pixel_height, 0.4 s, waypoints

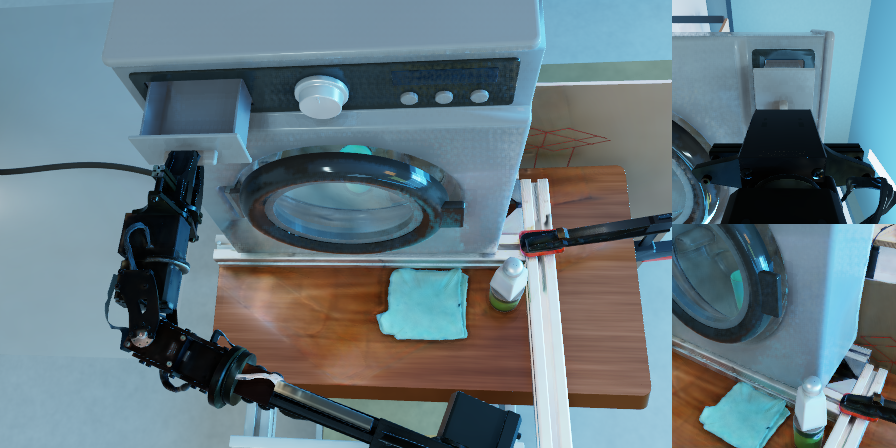R -209 520 291, 7 0 100, 0 -100 0, 7. Camera 952, -13 91 40, 99 14 0

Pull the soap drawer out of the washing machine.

R184171434500499499493
